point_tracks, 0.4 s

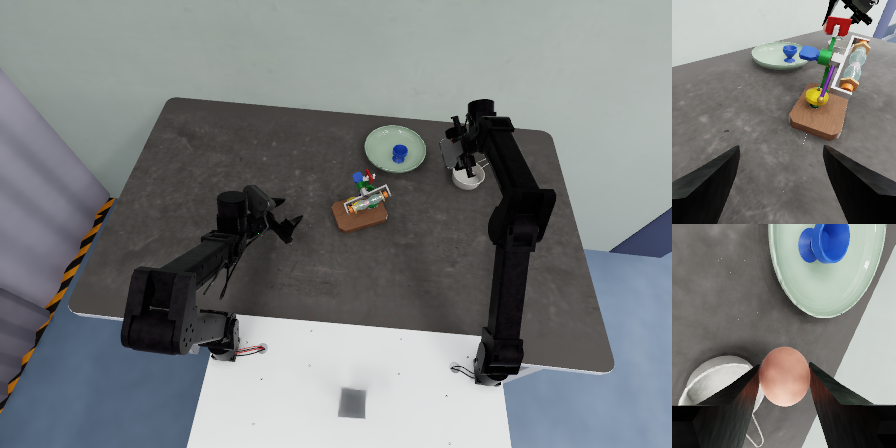R 339 -209 1082, -12 3 99, -25 -97 0, 42. L -120 -35 950, 64 -31 70, 70 61 -37, 69. Camera 911, 1 -52 -86
0: (471.3, 142.7, 0.963)
1: (454.1, 163.1, 1.082)
2: (448.8, 142.5, 1.082)
10: (252.2, 225.3, 0.866)
11: (301.1, 221.2, 0.933)
12: (278.4, 200.3, 0.966)

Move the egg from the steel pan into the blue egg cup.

0: (466.5, 140.9, 0.965)
1: (440.1, 155.9, 1.081)
2: (441.3, 136.9, 1.077)
10: (252.3, 225.4, 0.866)
11: (301.2, 221.2, 0.933)
12: (278.5, 200.3, 0.966)
